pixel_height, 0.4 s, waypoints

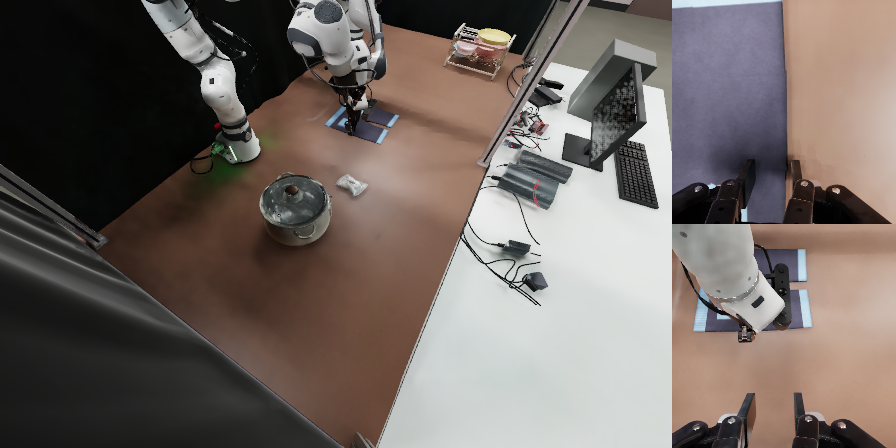R 58 576 932, 22 91 36, 87 -1 -50, 35. L 85 865 1131, -1 100 2, -47 1 -88, 35. Camera 881, 0 83 55, 100 0 0

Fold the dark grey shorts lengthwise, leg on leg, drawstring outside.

R351101305500500500499 L352133012499498499499
